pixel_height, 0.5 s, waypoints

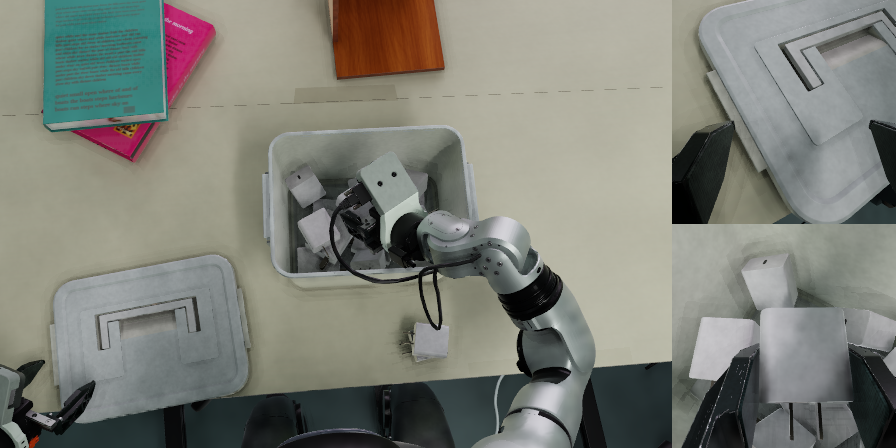R 29 816 258, -51 68 52, 80 15 59, 41. L -347 874 49, 40 61 69, 92 -22 -33, 78. Camera 918, 0 96 28, 100 0 0

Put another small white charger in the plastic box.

R351205103502500501486 L063377044500500500501
